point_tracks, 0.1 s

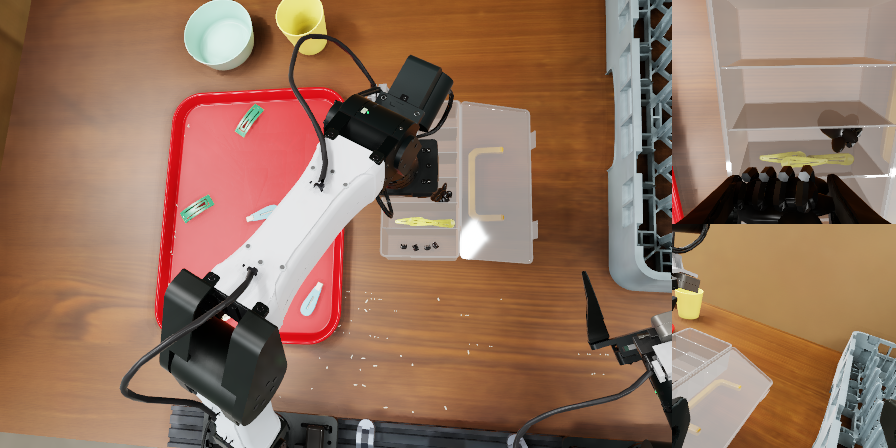R 320 47 617, -28 -92 26, 88 -36 -32, 94. L 93 -62 786, 23 9 97, 97 0 -23, 42. Camera 869, -18 -19 -96
0: (682.0, 378.0, 0.586)
1: (579.5, 284.6, 0.636)
2: (689.8, 249.2, 0.599)
10: (392.0, 161.7, 0.669)
11: (426.5, 178.5, 0.779)
12: (381.4, 179.3, 0.793)

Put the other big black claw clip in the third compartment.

0: (682.1, 378.0, 0.586)
1: (579.6, 284.6, 0.636)
2: (690.0, 249.2, 0.599)
10: (394.5, 162.8, 0.670)
11: (428.1, 179.4, 0.779)
12: (385.3, 180.7, 0.793)
